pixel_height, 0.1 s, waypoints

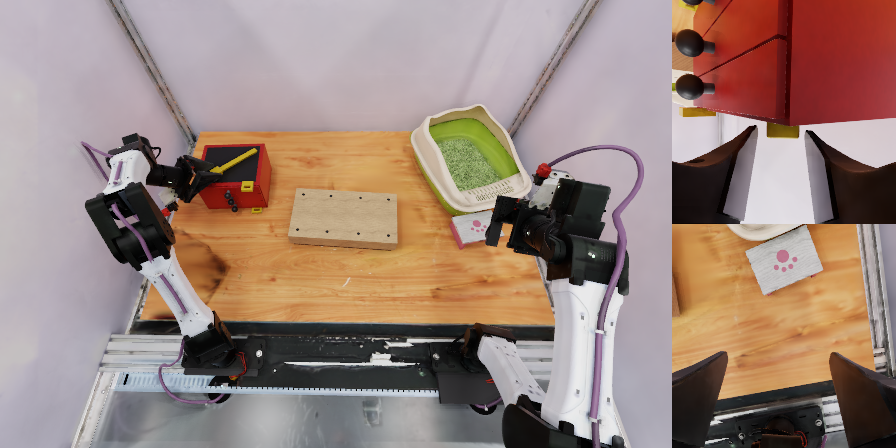R 364 600 319, 14 71 69, 98 0 -20, 87. L -371 715 595, 54 73 41, -62 2 78, 42. Camera 854, -1 86 50, 100 2 0

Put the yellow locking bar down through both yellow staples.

R513235255500500500501 L213173135501498500501
